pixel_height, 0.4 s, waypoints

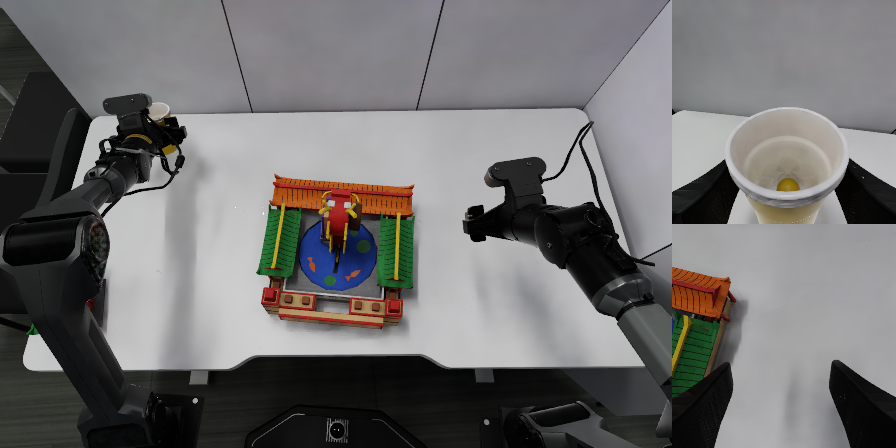R 246 649 318, -8 85 52, 99 -1 16, 71. L -388 731 573, -12 55 83, 99 -1 15, 67. Camera 852, -2 91 42, 100 2 0

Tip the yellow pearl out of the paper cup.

R492215203500500500501 L199159137453519504497
